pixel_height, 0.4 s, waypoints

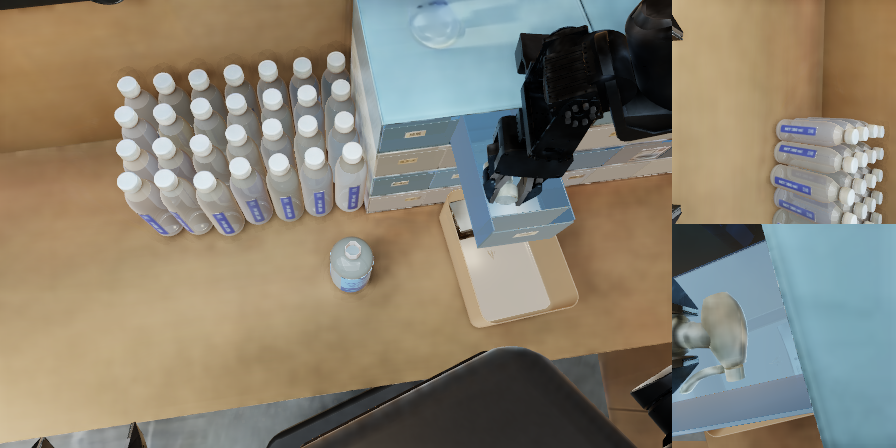R 234 575 257, 3 99 -15, 99 -5 -13, 30. L -308 641 -42, -10 57 81, 99 -3 15, 107. Camera 844, 0 94 34, 100 0 0

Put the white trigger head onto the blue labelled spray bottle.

R513180297500500500470
